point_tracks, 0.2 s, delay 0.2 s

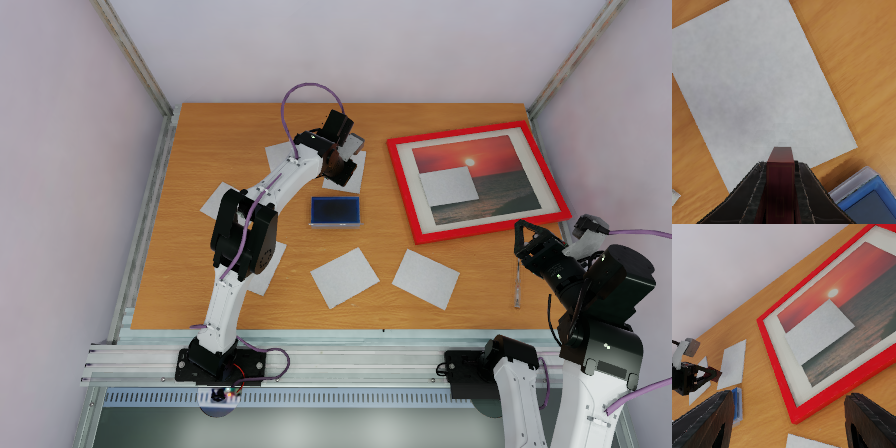R 365 15 668, -9 -64 77, 81 40 43, 54. L 15 -140 965, 25 6 97, 81 53 -25, 10. Camera 891, 1 -41 -91
0: (568.1, 280.3, 0.576)
1: (518.6, 224.1, 0.651)
2: (541.1, 239.6, 0.684)
10: (329.5, 162.4, 0.849)
11: (345.9, 175.3, 0.961)
12: (336.9, 169.9, 0.969)

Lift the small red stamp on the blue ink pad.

0: (567.9, 280.4, 0.576)
1: (518.5, 224.0, 0.652)
2: (541.1, 239.6, 0.684)
10: (319.8, 167.6, 0.811)
11: (341.9, 183.5, 0.917)
12: (337.3, 176.7, 0.925)
